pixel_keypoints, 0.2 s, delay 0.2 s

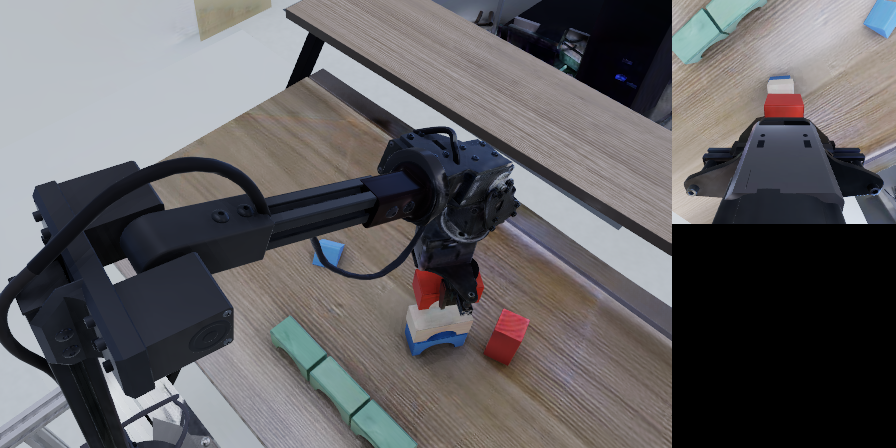R 107 56 555, 1 60 80, -14 -79 60, 29. Camera 589, 0 -61 -79

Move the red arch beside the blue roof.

R561451538554581548550556516
